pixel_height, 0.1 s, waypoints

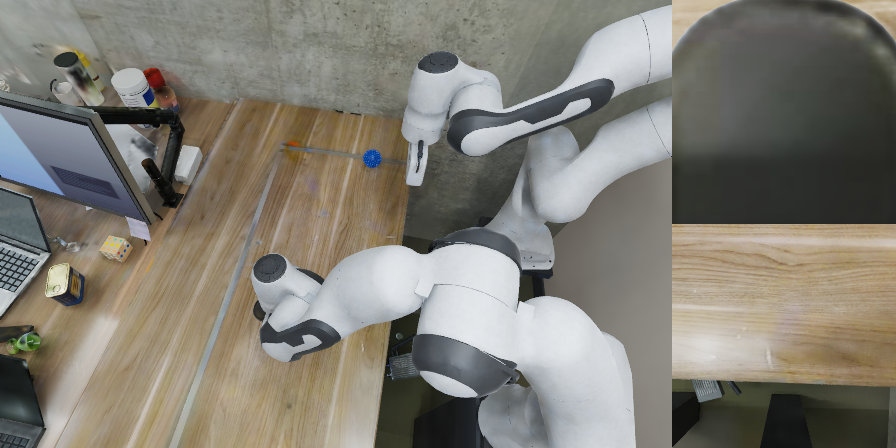R 192 699 616, 1 100 -1, 17 0 98, 78. L -141 964 328, -3 100 0, 24 1 97, 65. Camera 1016, 0 84 54, 100 0 0

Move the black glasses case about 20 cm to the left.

L285315058500503497495
